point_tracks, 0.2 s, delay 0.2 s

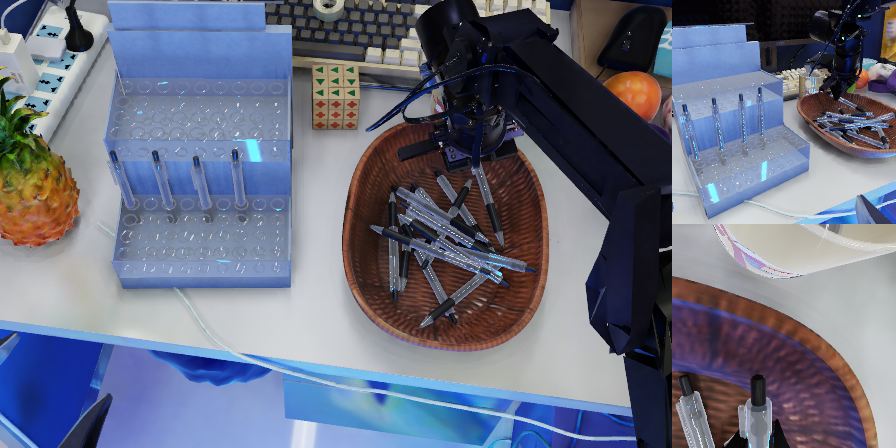R 163 -76 862, 18 26 95, 96 -27 -11, 9. L -216 115 560, 52 -69 50, 85 46 -25, 88. Camera 724, 4 -55 -83
0: (475.8, 118.3, 0.748)
1: (463.4, 162.6, 0.864)
2: (488.1, 155.5, 0.861)
10: (-75.5, 517.5, 0.500)
11: (106.2, 413.4, 0.546)
12: (-1.4, 340.8, 0.573)

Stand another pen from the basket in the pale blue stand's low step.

0: (505.9, 85.9, 0.680)
1: (479.3, 117.7, 0.799)
2: (497.4, 112.8, 0.798)
10: (-75.6, 517.4, 0.499)
11: (106.2, 413.3, 0.546)
12: (-1.5, 340.7, 0.573)
